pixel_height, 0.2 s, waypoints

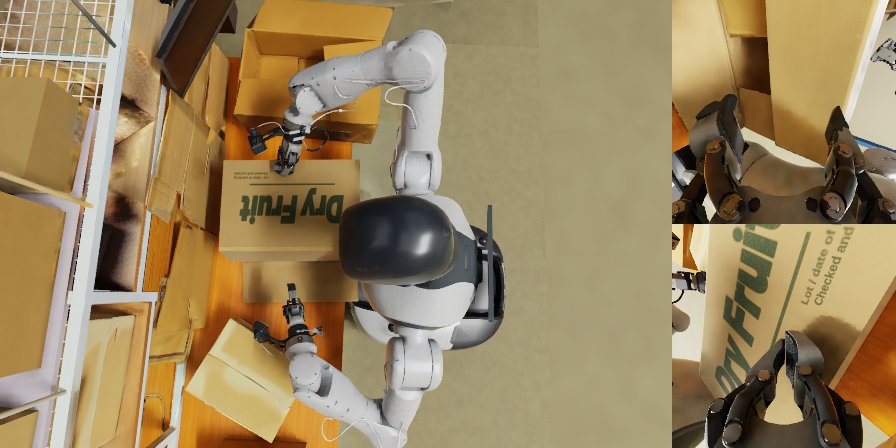R -154 1179 353, -31 66 -68, -33 60 73, 0. L -127 1227 5, -21 56 80, 0 -82 57, 80. Camera 1485, 0 99 17, 100 0 0

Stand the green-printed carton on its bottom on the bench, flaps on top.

R284168302499501499500 L292295258500500500499
